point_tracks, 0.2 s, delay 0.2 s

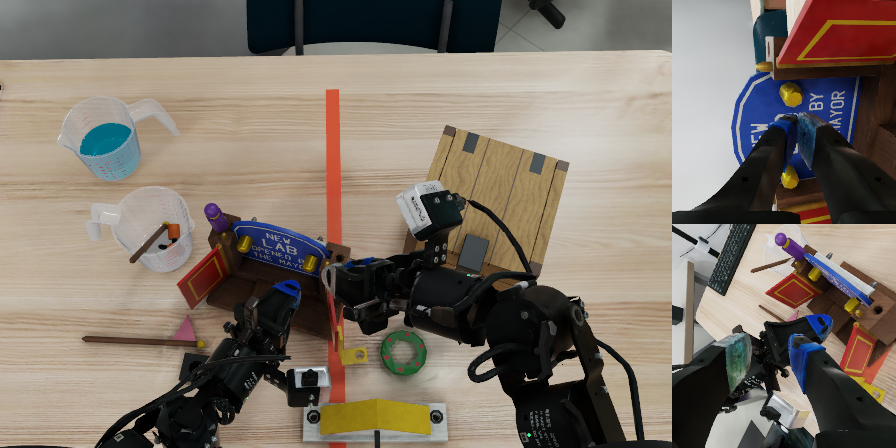R 3 46 675, -76 -17 63, 65 -14 75, 23. L -48 72 809, 48 -67 56, -7 60 79, 0. Camera 865, 0 -43 -90
0: (447.5, 302.7, 0.599)
1: (323.9, 276.9, 0.658)
2: (353.4, 268.3, 0.691)
10: (234.2, 370.4, 0.742)
11: (293.3, 291.8, 0.817)
12: (293.7, 282.5, 0.801)

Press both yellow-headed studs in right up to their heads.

0: (447.3, 302.7, 0.599)
1: (323.7, 277.0, 0.658)
2: (353.2, 268.5, 0.691)
10: (240.3, 368.6, 0.744)
11: (300.2, 291.4, 0.819)
12: (300.8, 282.0, 0.803)
